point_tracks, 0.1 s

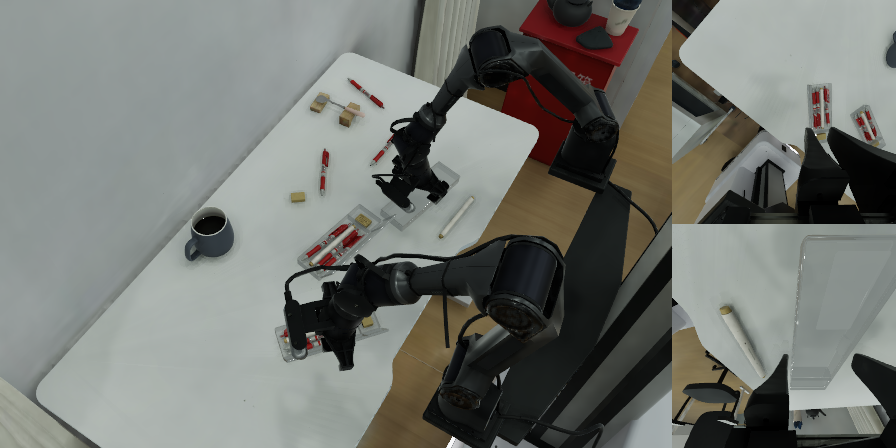R 203 -81 1523, 24 35 90, -71 -57 41, 83. L -16 196 1104, -23 48 85, -21 -88 44, 24. Camera 1232, 0 -58 -82
0: (416.0, 167.3, 1.415)
1: (439.9, 201.3, 1.502)
2: (406.2, 177.4, 1.544)
10: (343.8, 313.9, 1.003)
11: (324.1, 327.2, 1.114)
12: (329.3, 351.8, 1.095)

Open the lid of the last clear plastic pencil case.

0: (416.1, 167.2, 1.415)
1: (437.4, 199.4, 1.505)
2: (408.7, 179.0, 1.541)
10: (343.7, 313.8, 1.003)
11: (324.1, 327.0, 1.114)
12: (329.4, 352.0, 1.095)
